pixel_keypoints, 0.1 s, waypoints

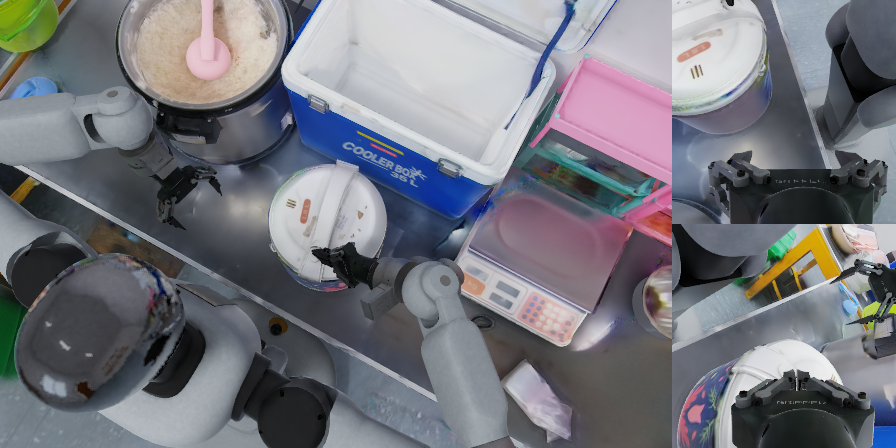R -42 59 1166, -70 -19 69, -24 -84 -48, 3. L -277 -23 1207, 31 52 80, -68 71 -19, 101. Camera 1397, 0 -26 -97

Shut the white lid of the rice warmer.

R521566503481553505477536502 L339436500347516499391453500
